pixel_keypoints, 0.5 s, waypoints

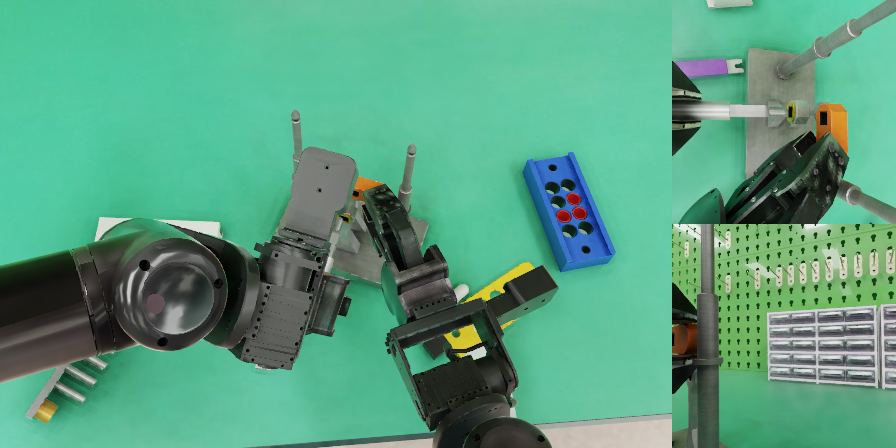R 45 -20 802, -36 -82 44, -1 48 88, 24. L -22 68 776, 12 4 99, 95 30 -13, 15. Camera 831, 0 -47 -88

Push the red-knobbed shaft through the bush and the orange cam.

R586616500542465513541479487 L468606516488605516471596512
